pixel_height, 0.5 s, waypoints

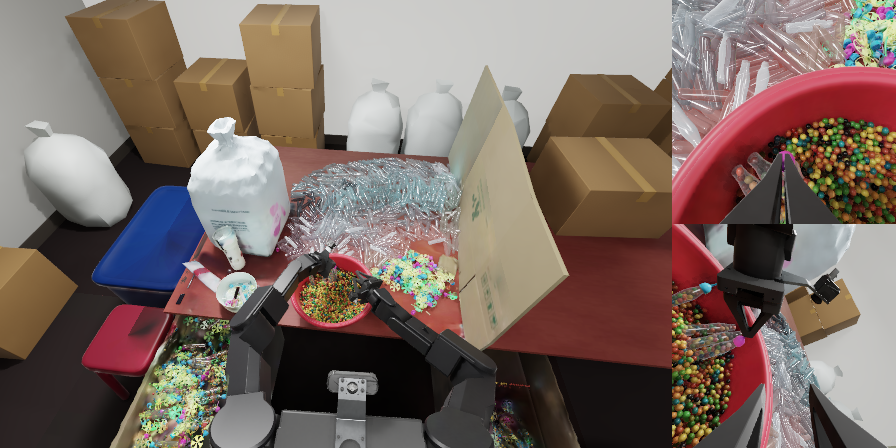R 75 1010 658, -55 9 83, 35 -88 33, 31. L -17 1078 764, 53 68 50, 70 -2 -71, 1. Camera 1206, 0 74 68, 100 0 0

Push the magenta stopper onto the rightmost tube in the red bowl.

R357276197500500500501 L332264128497497502499
